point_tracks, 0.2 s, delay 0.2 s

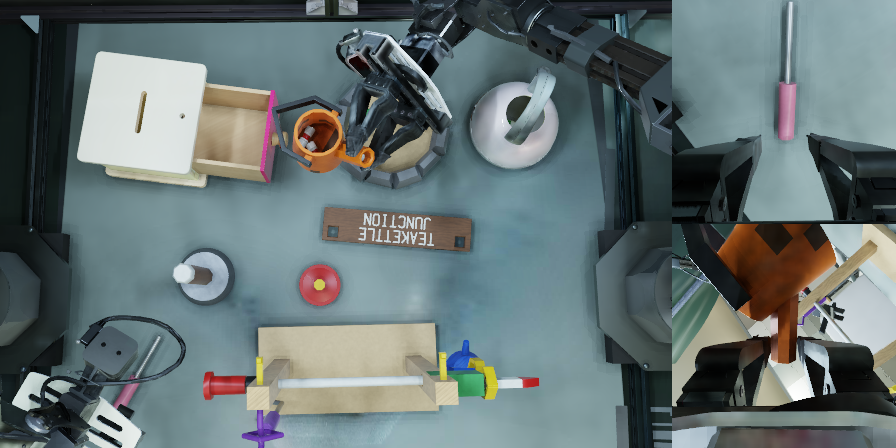R 28 -76 651, -57 82 -5, 57 45 69, 21. L -303 243 780, 1 13 99, 89 45 -7, 35. Camera 858, 0 -12 -99
0: (422.8, 67.6, 0.657)
1: (350.9, 145.0, 0.637)
2: (371.1, 164.6, 0.665)
10: (65.1, 426.1, 0.661)
11: (125.2, 417.5, 0.778)
12: (89.1, 397.6, 0.782)

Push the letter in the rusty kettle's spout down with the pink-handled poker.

0: (423.1, 67.9, 0.657)
1: (356.5, 150.4, 0.644)
2: (366.3, 160.0, 0.658)
10: (70.4, 424.0, 0.673)
11: (128.3, 414.7, 0.791)
12: (91.8, 395.1, 0.794)
